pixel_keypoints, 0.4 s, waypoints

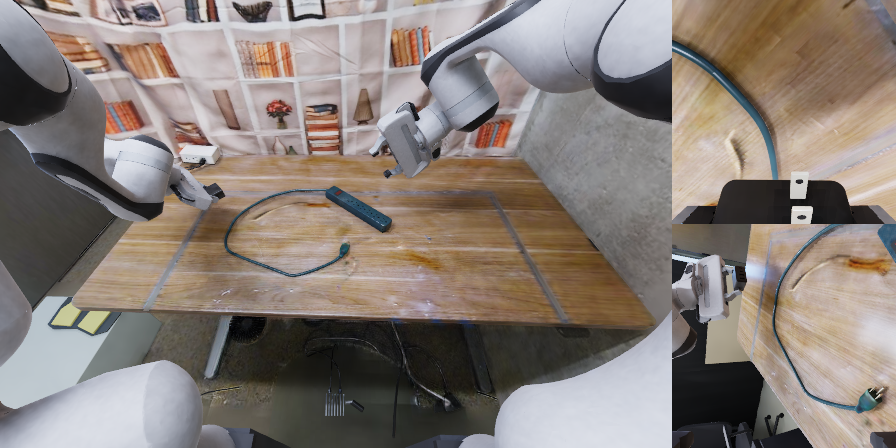R 118 -156 670, -79 58 20, 51 45 74, 78. L -385 -92 792, 50 21 84, -66 -53 53, 53. Camera 628, -2 -69 -73

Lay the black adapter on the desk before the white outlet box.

R584364500538392504551425496 L328443574364461553367468583
